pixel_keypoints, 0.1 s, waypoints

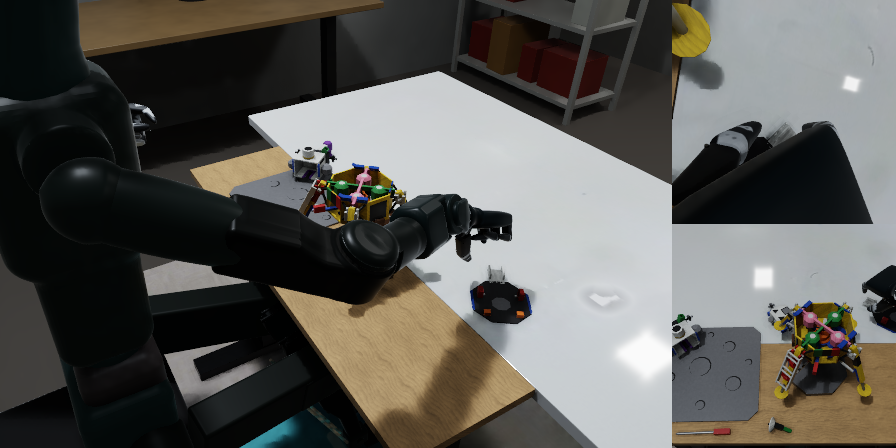R 280 50 1094, 18 50 85, 65 -71 28, 39, tips -28 50 215, -21 104 208, -28 67 143, -46 80 131, -69 90 130. L -375 -203 1123, 93 10 -36, 35 -60 72, 16, tips 8 76 217, 2 113 213, 16 74 153, 34 84 140, 58 94 142. Camera 747, -1 -81 -58

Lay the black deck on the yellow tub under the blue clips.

R640484502634553495645522499t500500500i500500500m500500500 L271348500323344502310358498t500502500i500499500
